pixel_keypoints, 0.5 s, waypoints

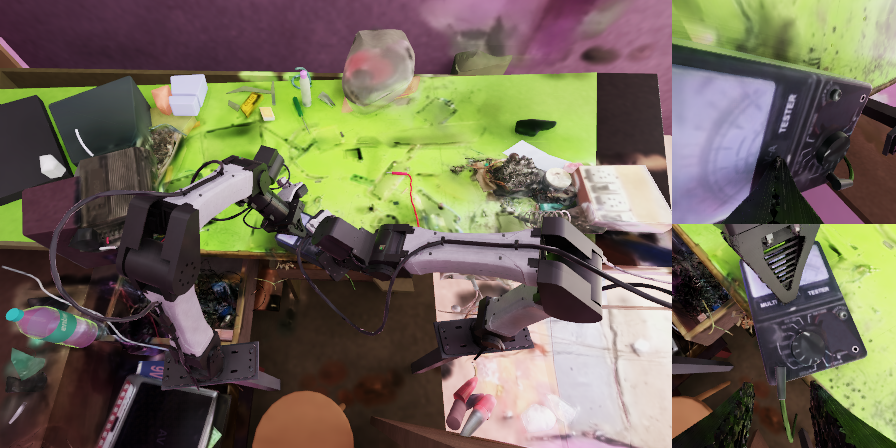R -18 61 789, -41 1 91, 69 -65 32, 38. L -83 21 866, 54 52 67, 81 -11 -57, 0. Camera 839, -2 -46 -89

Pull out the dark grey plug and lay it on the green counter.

R515548509483552509499529506 L434482522465522524459523522
